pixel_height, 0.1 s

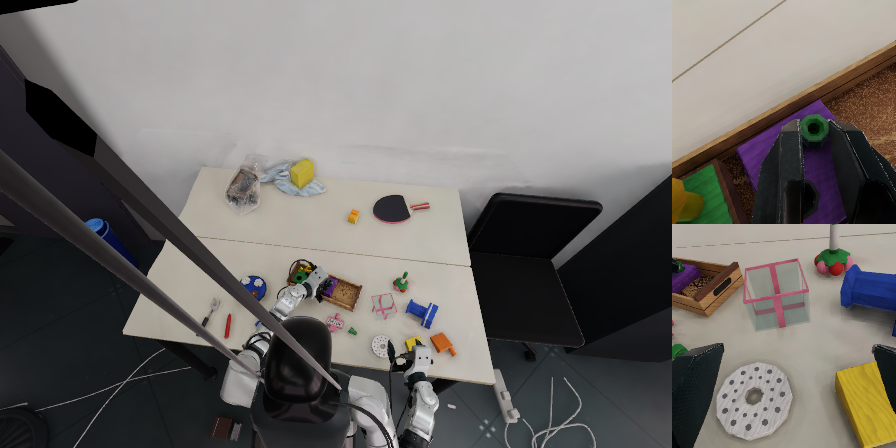R 230 926 283, -13 31 94, 98 17 8, 83. L 3 975 507, 66 50 55, 60 7 -79, 16. Camera 1012, 2 79 62, 100 -3 0

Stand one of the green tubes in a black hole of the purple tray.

R404343086 L328282037500499500513
